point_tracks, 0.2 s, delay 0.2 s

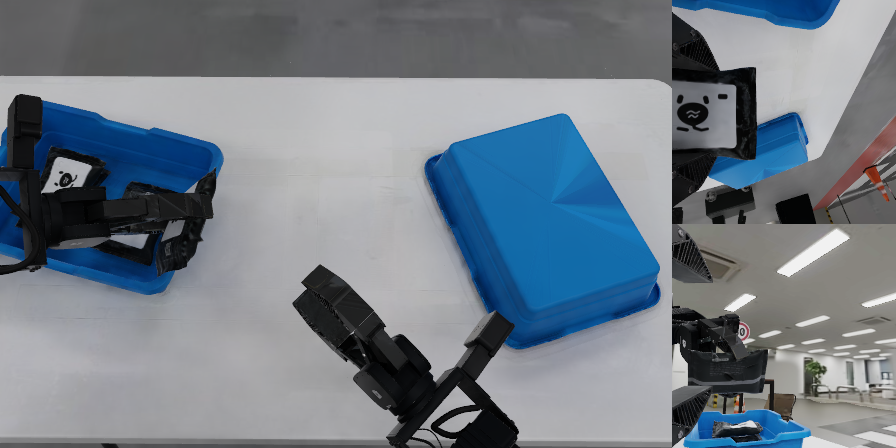R -36 59 678, -70 -70 13, -16 33 93, 90. L -164 -13 754, 80 -5 60, 59 -17 -79, 69. Camera 845, 0 -46 -89
0: (383.2, 363.7, 0.662)
1: (307.6, 266.5, 0.627)
2: (296.3, 292.9, 0.729)
10: (89.8, 217.9, 0.682)
11: (212.0, 205.4, 0.719)
12: (180.0, 219.8, 0.789)

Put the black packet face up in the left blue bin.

0: (405.9, 369.6, 0.661)
1: (331.4, 272.5, 0.626)
2: (316.8, 298.2, 0.728)
10: (79.6, 196.7, 0.698)
11: (183.4, 199.3, 0.777)
12: (158.7, 201.7, 0.807)
